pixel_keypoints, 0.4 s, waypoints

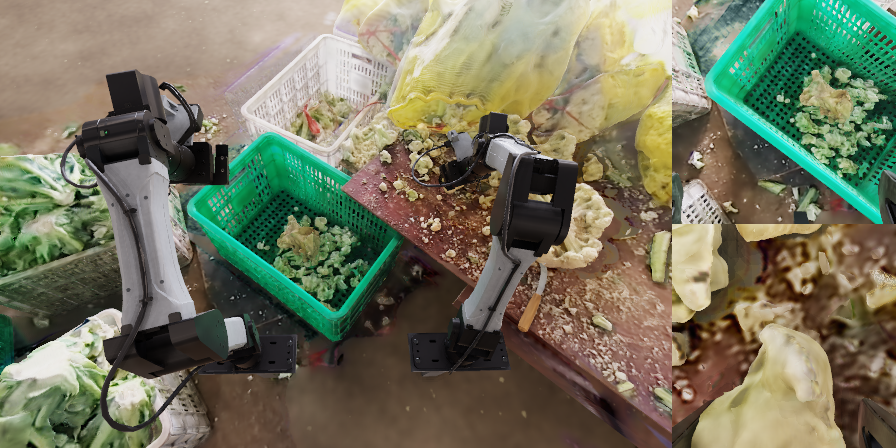R 318 -127 984, -14 9 99, 94 -30 16, 69. L -252 -97 662, -1 -1 100, 100 -2 1, 98. Camera 835, -2 -47 -88

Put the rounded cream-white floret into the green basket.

R637418505602441505628429503 L333404500
